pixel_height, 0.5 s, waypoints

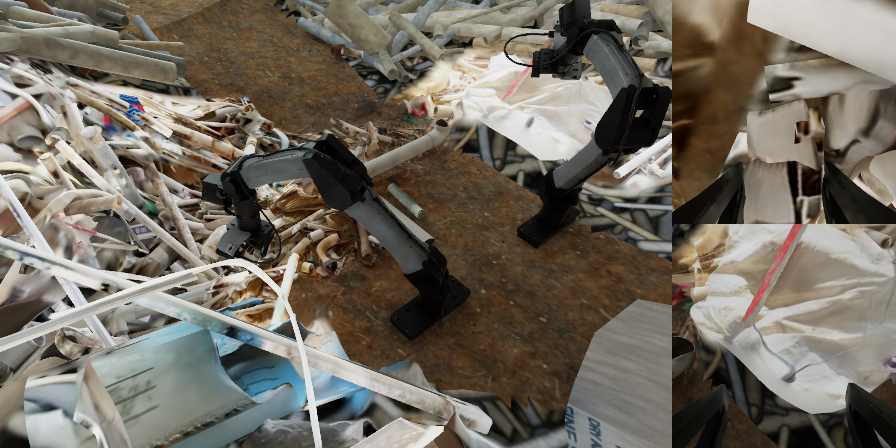R 585 552 1180, 9 71 69, 99 0 -13, 75. L -207 842 788, 1 100 0, -86 1 50, 51. Camera 859, 0 69 72, 100 0 0

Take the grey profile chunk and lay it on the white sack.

R548074307500500500501 L253243043500500501458
